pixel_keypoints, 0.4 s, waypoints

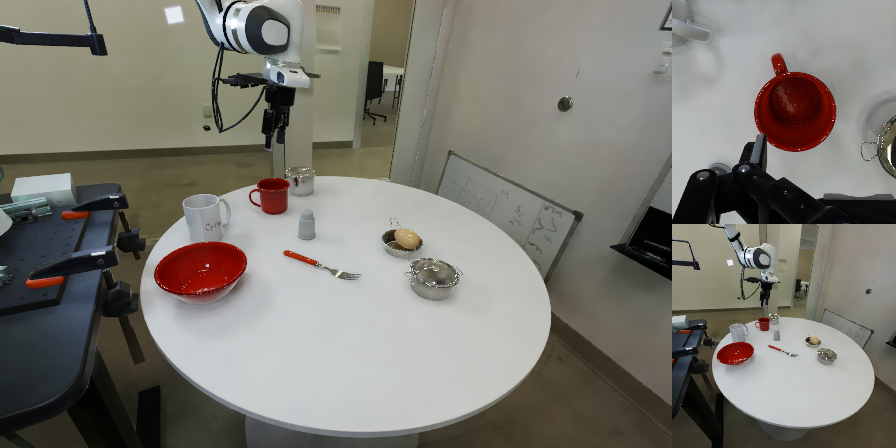R -167 -208 882, -19 87 45, 17 -42 89, 89. Camera 440, 5 -87 -49

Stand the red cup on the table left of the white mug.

R444318503430393502444380502
